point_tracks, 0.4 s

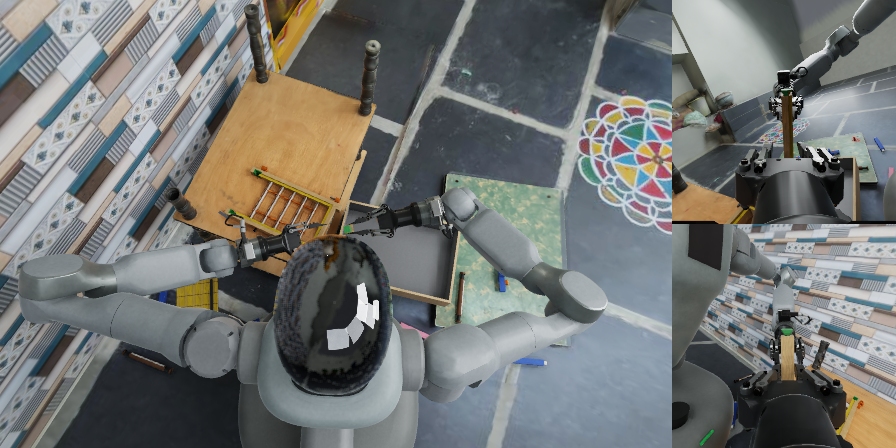R 36 14 1074, -98 22 2, -21 -98 4, 20. L -24 22 1096, 94 -23 25, 24 97 0, 39. Camera 1533, 2 -36 -93
0: (393.2, 219.6, 1.071)
1: (351.1, 236.5, 1.073)
2: (347.9, 222.0, 1.075)
10: (284.8, 242.6, 1.067)
11: (330.0, 242.6, 1.096)
12: (324.8, 221.5, 1.096)

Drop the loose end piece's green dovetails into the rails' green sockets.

0: (390.8, 217.4, 1.066)
1: (347.8, 231.3, 1.067)
2: (346.1, 224.1, 1.068)
10: (284.8, 242.6, 1.066)
11: (330.0, 242.6, 1.096)
12: (324.8, 221.5, 1.096)
